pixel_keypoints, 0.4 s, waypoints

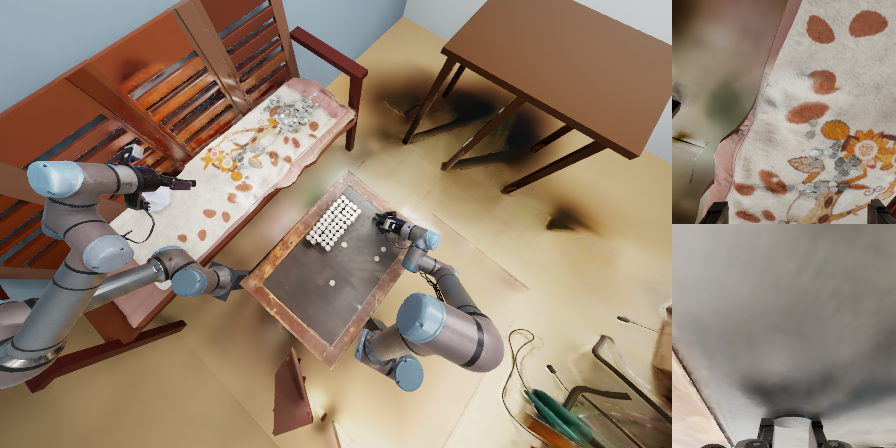R 212 -35 1013, -63 -35 69, -63 75 -19, 24. L -552 -163 700, 16 -23 96, -94 -32 8, 88. Camera 989, 0 -25 -97

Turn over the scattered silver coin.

R560501485542485485538492488
